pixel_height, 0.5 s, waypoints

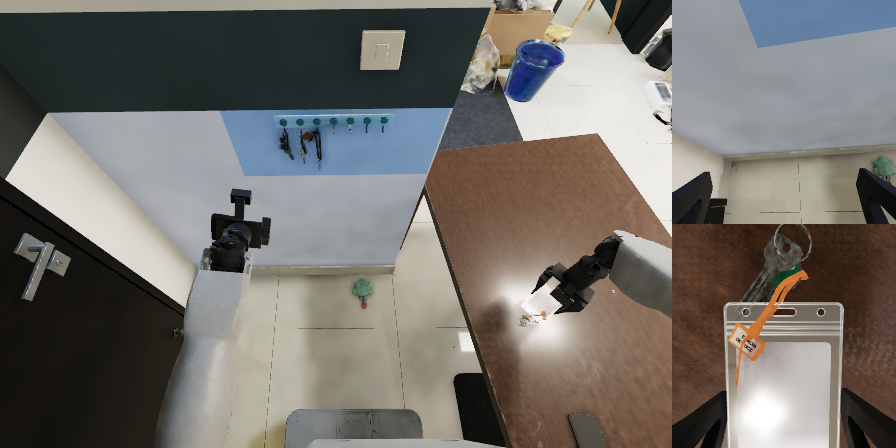R 551 861 265, -32 91 -26, -61 1 79, 67. L -235 726 433, -9 62 78, 98 17 -2, 89. Base. Camera 941, 0 86 50, 100 1 0

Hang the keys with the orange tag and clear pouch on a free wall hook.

R546301079500500500494 B524506522
